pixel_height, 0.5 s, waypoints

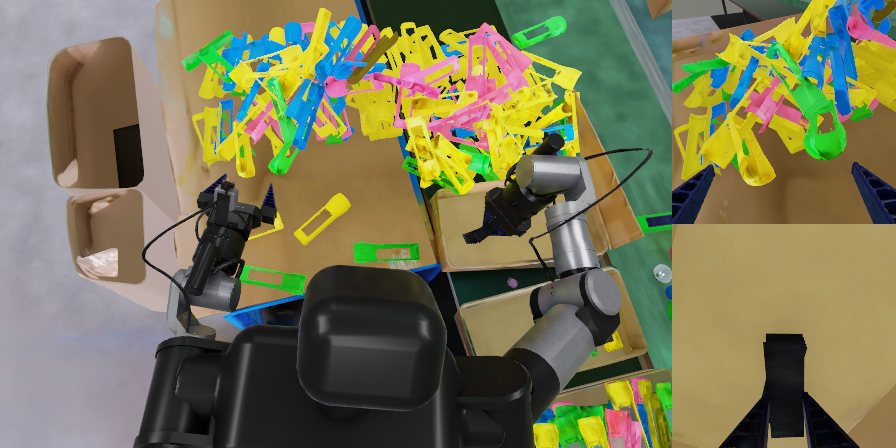R 393 1147 379, -10 100 -3, 59 3 -80, 26. L -187 1009 440, 20 26 94, 98 4 -21, 103. Camera 1231, 1 95 32, 100 -1 0

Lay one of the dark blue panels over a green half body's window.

R467224163500522499497
